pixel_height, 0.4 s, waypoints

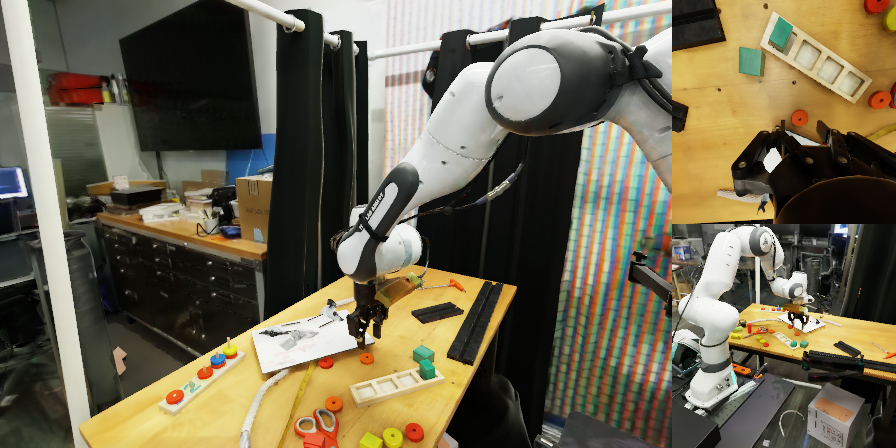R 70 482 728, 2 100 0, -69 1 -72, 55. Camera 539, -1 24 97, 100 3 0

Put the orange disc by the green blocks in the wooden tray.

R366350031500519502501
